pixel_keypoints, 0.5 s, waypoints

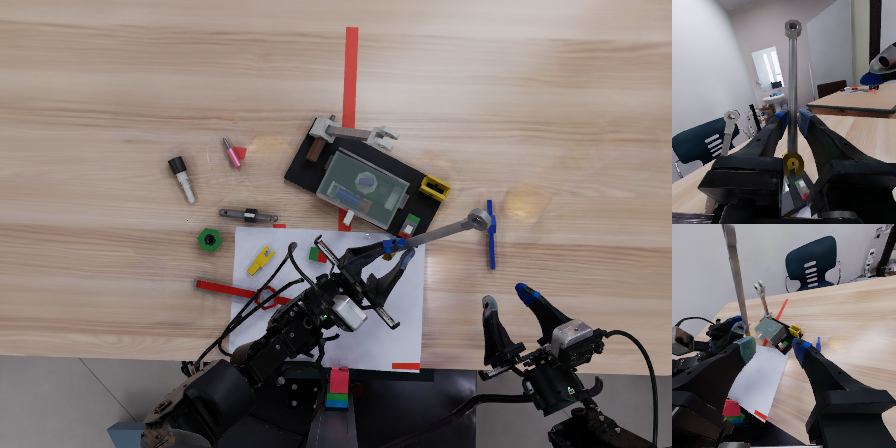R 217 90 991, -41 -85 31, 88 -28 39, 45. L 91 32 1017, 75 -58 -31, 65 73 20, 12. Camera 1209, 0 -7 -100

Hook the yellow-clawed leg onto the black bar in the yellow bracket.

R672703517602601488633568495 L500611500573544499564528501
